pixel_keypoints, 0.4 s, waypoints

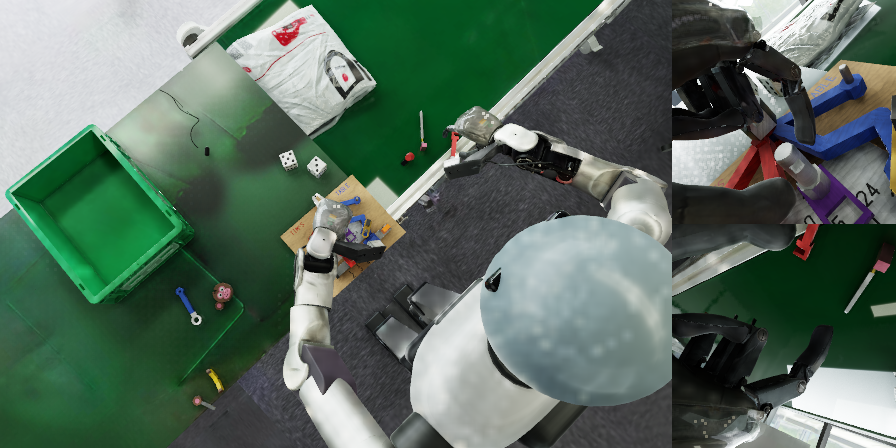R 320 -209 1189, -15 13 98, -66 -75 0, 54, tips 96 90 104, 39 160 136, 15 103 70, -4 109 76, -20 105 68. L 24 13 1195, 0 15 99, -31 94 -15, 25, tips 94 -107 96, 40 -141 133, 15 -102 70, -3 -112 70, -17 -107 70. Camera 1236, -1 -18 -98

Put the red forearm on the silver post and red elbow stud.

R627382553627411547608380552t500500500i500500500 L509495469505520472511492473t500500500i500501500m500500500
